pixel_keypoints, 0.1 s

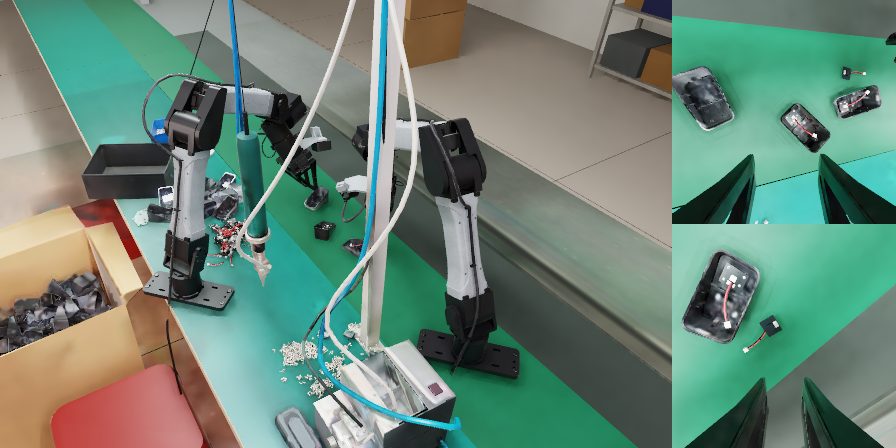R 110 -22 1326, 4 71 71, 19 -70 69, 27. L -69 -106 1380, 47 75 47, 45 26 -86, 48. Camera 882, 0 -79 -61

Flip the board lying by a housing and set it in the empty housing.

R540440513540505510539488507 L446373493480431484472421492
